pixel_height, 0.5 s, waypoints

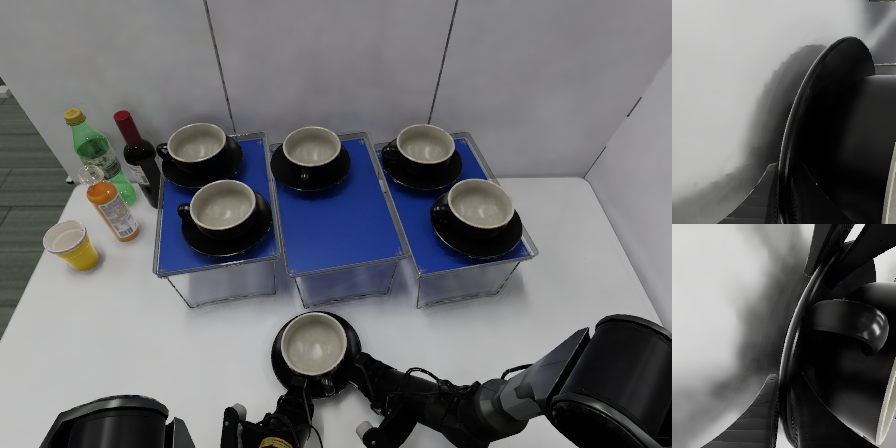R 25 703 232, -65 61 45, -51 -79 33, 6. L -54 705 204, 19 61 77, 17 -79 59, 6. Camera 732, 0 79 61, 100 0 0

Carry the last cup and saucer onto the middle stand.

R355373051501500504494 L302391049503500497494
